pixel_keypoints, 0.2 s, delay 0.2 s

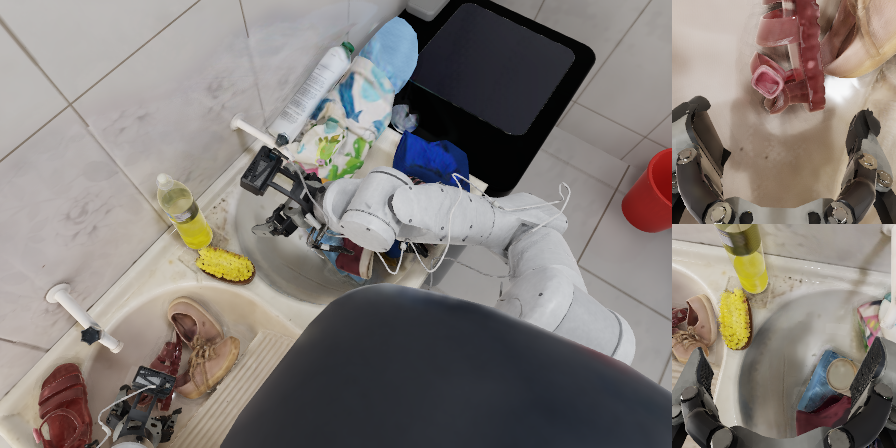R -115 -40 778, -72 -8 69, 44 -82 36, 120. L -373 358 880, -21 -18 96, 88 40 26, 102. Camera 892, 0 -41 -91

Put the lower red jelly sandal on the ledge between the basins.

L299825507345780506283752508
